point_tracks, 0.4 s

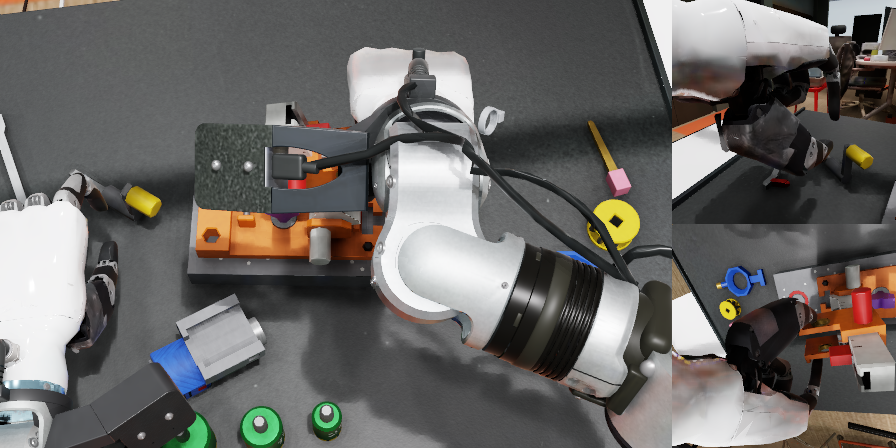R 18 -53 698, -15 37 92, 2 -92 38, 42, tips 11 76 184, 0 134 184, -11 82 116, -28 85 117, -46 87 119. L -175 3 735, 21 -28 94, 19 95 24, 25, tips 6 -84 183, -4 -125 180, -16 -83 118, -33 -83 117, -51 -87 118. Camera 769, 0 -39 -92
0: (395.2, 64.4, 0.588)
1: (360.9, 190.2, 0.686)
2: (361.7, 113.5, 0.710)
3: (0.011, 0.076, 0.184)
4: (0.000, 0.134, 0.184)
5: (-0.011, 0.082, 0.116)
6: (-0.028, 0.085, 0.117)
7: (-0.046, 0.087, 0.119)
10: (27.2, 280.3, 0.622)
11: (114.1, 255.8, 0.740)
12: (99.5, 200.1, 0.729)
13: (0.006, -0.084, 0.183)
14: (-0.004, -0.125, 0.180)
15: (-0.016, -0.083, 0.118)
16: (-0.033, -0.083, 0.117)
17: (-0.051, -0.087, 0.118)

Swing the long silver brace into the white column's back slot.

0: (395.1, 64.2, 0.588)
1: (360.8, 193.9, 0.685)
2: (361.6, 109.7, 0.711)
3: (0.011, 0.077, 0.184)
4: (0.000, 0.133, 0.184)
10: (19.3, 295.6, 0.635)
11: (64.9, 270.1, 0.757)
12: (70.1, 218.1, 0.746)
